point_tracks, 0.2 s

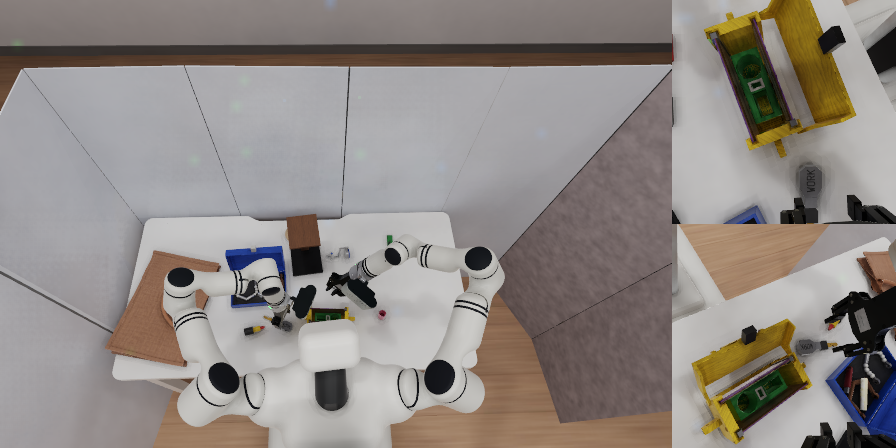R -13 204 1254, -54 41 73, -73 -65 -18, 18. L -168 302 1305, 1 49 87, -35 82 -46, 45. Camera 1395, 2 -49 -87
0: (354.3, 278.0, 1.166)
1: (336.4, 293.7, 1.258)
2: (327.3, 286.1, 1.251)
10: (279.1, 306.0, 1.200)
11: (279.7, 327.2, 1.290)
12: (288.0, 308.5, 1.320)

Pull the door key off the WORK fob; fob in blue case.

0: (358.5, 277.9, 1.168)
1: (338.3, 292.5, 1.258)
2: (329.2, 285.8, 1.247)
10: (280.5, 306.3, 1.199)
11: (279.8, 327.2, 1.289)
12: (288.6, 308.4, 1.319)
